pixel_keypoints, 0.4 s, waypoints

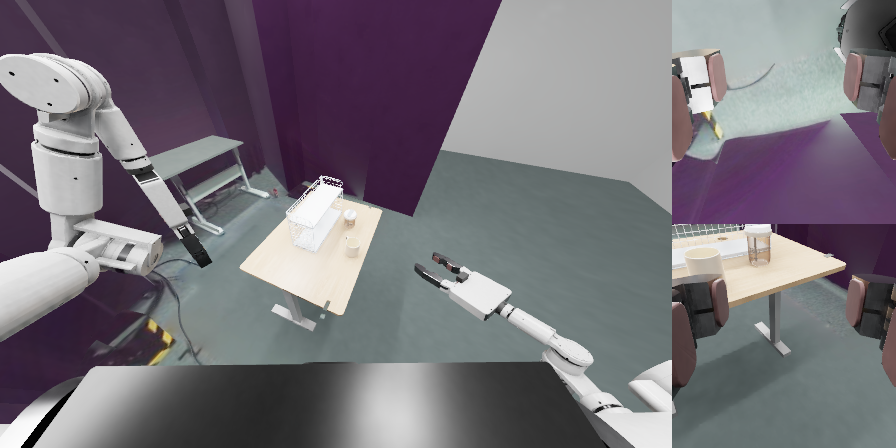R 408 171 849, -47 -37 80, 87 -33 36, 101. L -450 96 614, 0 77 63, 73 43 -53, 102. Base. Camera 872, 2 -71 -70

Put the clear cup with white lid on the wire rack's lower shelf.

R615580500 L344501500370559500357530500 B512489522
